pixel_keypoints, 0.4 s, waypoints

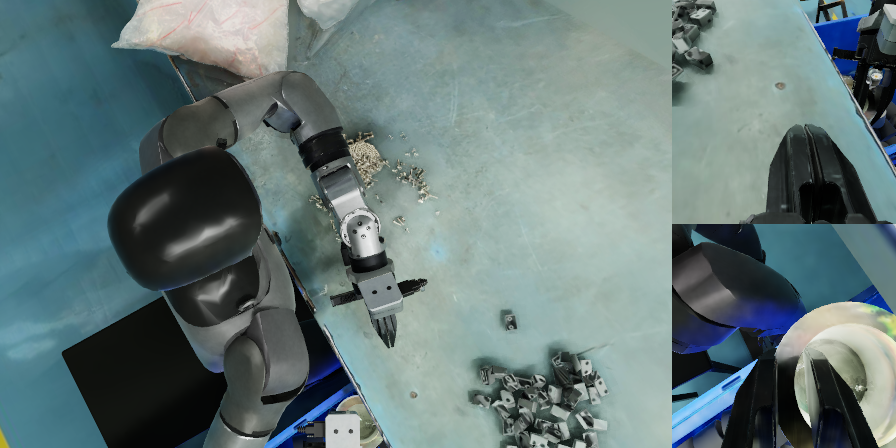R 8 282 1240, -3 -52 86, 100 -2 2, 13. L 73 158 1155, 23 93 28, -97 25 -4, 0. Camera 1212, 0 -20 -98

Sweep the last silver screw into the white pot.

R509871499500789499513789499 L524453499552574498565564499
